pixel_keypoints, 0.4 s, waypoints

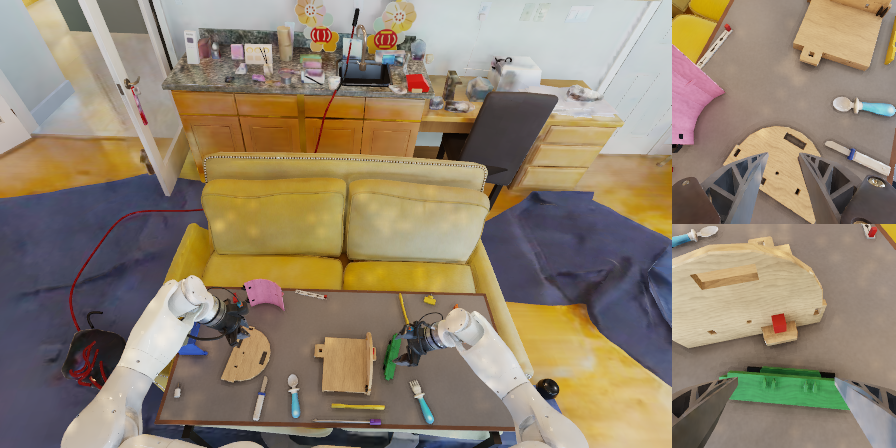R 211 427 1188, -57 46 68, 24 -70 67, 79. L -280 333 1095, 37 51 78, 33 71 -62, 25. Camera 1451, 3 -67 -74

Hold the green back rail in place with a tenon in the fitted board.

R590677497563711499568666503 L388641500412670497410647503
